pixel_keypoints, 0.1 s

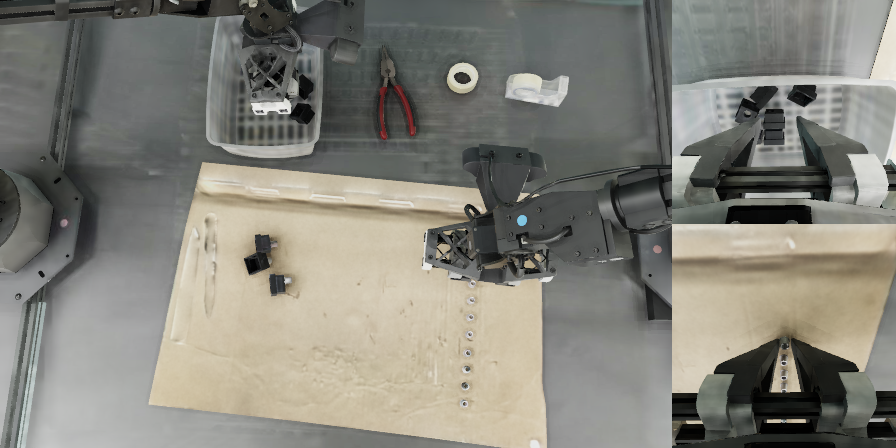R 183 57 772, 3 24 97, 99 10 -6, 8. L -67 -194 800, 14 24 96, -3 97 -24, 35. Camera 788, -4 -24 -97

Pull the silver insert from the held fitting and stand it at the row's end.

R659537500630562500645566500 L423193447448298455450247454
